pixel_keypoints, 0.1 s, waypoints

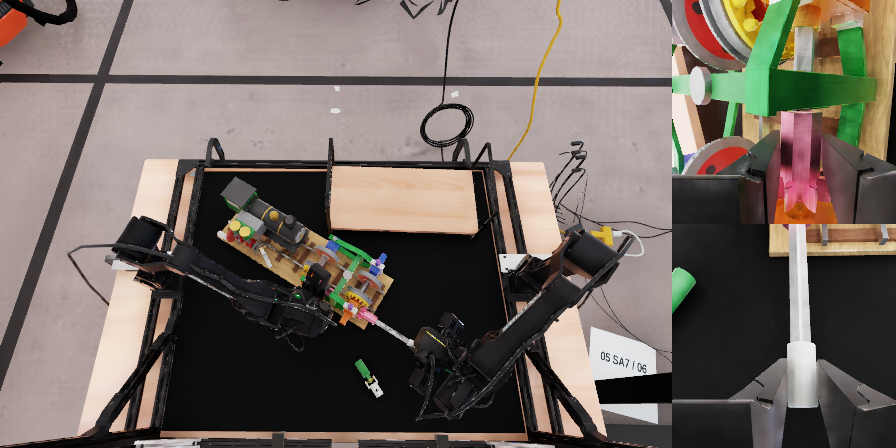R 185 284 946, -52 0 85, 53 -78 33, 15. L -26 166 1003, 58 -13 81, -37 84 40, 20. Camera 1043, -1 -41 -91

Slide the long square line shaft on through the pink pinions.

R614699503573682505577672500 L458621500488606497491593503
